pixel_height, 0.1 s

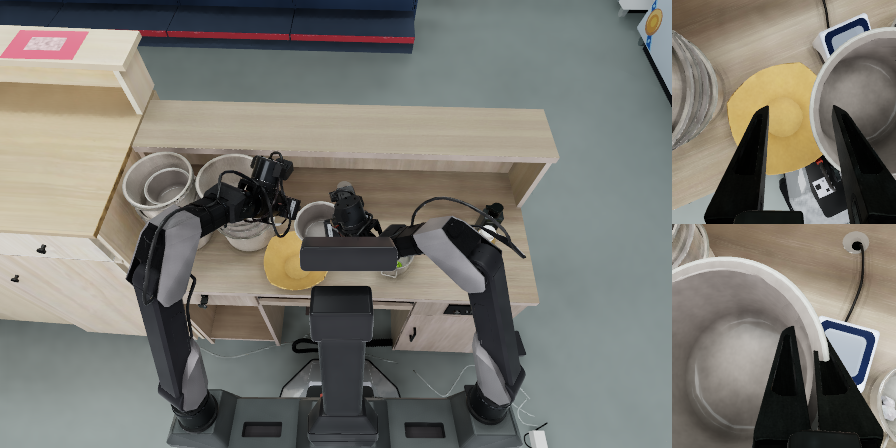R 3 869 558, -31 58 76, 94 8 32, 8. L -117 818 558, 31 80 51, 91 -9 -41, 36. Camera 1130, 0 85 52, 100 0 0

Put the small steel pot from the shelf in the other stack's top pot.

R338216261500500500492 L293205313500503500501
